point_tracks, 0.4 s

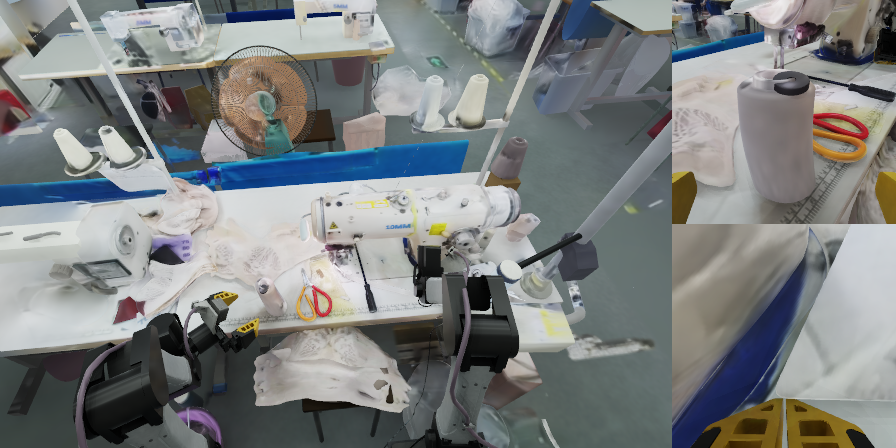R 311 155 980, 49 2 87, 65 66 -38, 0. L -229 213 833, 72 -45 53, 70 53 -49, 90. Camera 871, -2 -64 -77
0: (432.6, 282.3, 0.875)
1: (439.8, 274.4, 0.984)
2: (445.0, 279.3, 0.976)
10: (198.8, 340.7, 0.769)
11: (256.6, 324.7, 0.806)
12: (231.8, 295.9, 0.859)

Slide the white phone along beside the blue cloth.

0: (433.0, 286.1, 0.866)
1: (437.8, 277.2, 0.977)
2: (443.5, 281.7, 0.970)
